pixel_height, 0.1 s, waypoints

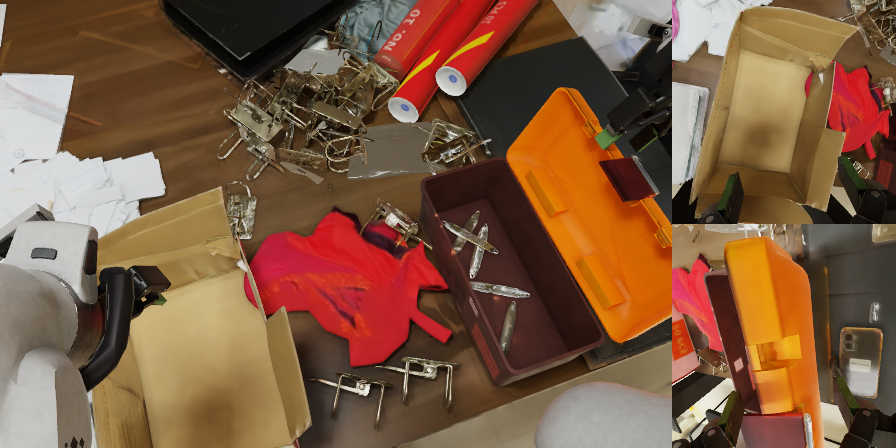R 422 763 532, -43 89 -15, 84 46 29, 84. L -236 668 221, 4 95 32, 74 -24 63, 88. Camera 1049, 0 89 46, 100 0 0

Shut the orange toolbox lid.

R600158266501499500493 L128323381499501500499
